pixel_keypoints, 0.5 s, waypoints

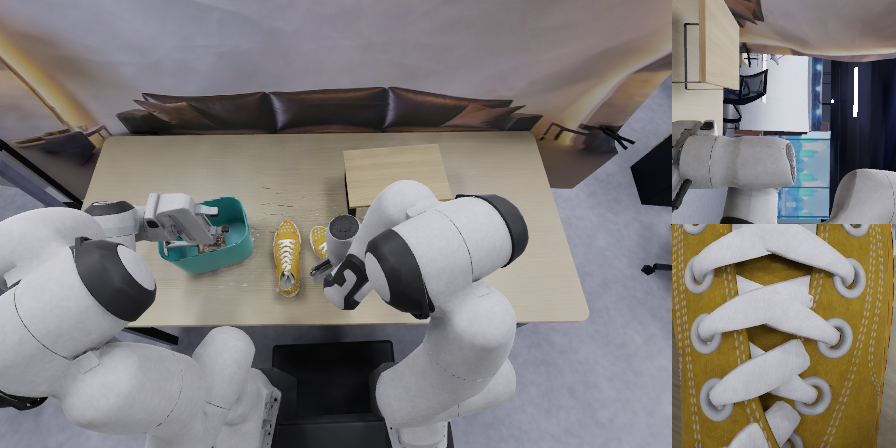R 21 131 1077, 1 44 90, 85 -48 23, 78. L -276 -7 851, 100 -3 1, -1 -44 -90, 76. Camera 1065, -1 -44 -90

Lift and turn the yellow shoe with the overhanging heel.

R506544507493578507520554506 L334497500377479496390508503
